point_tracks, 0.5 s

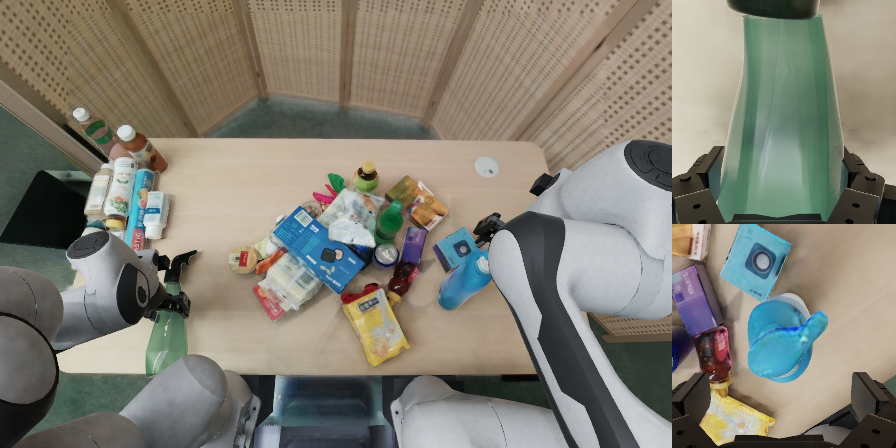R 313 60 623, 0 36 93, 82 54 -21, 85. L -421 232 843, 4 60 80, 99 -14 5, 63. Camera 902, 0 -36 -93
0: (539.1, 235.0, 0.511)
1: (477.2, 240.8, 0.634)
2: (528.7, 271.8, 0.612)
10: (147.0, 295.0, 0.748)
11: (187.1, 312.8, 0.845)
12: (153.8, 317.9, 0.841)

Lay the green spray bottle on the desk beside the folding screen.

0: (530.9, 237.7, 0.532)
1: (472.6, 242.8, 0.655)
2: (522.3, 272.8, 0.633)
10: (146.8, 295.5, 0.747)
11: (191.4, 312.0, 0.846)
12: (149.5, 318.7, 0.840)
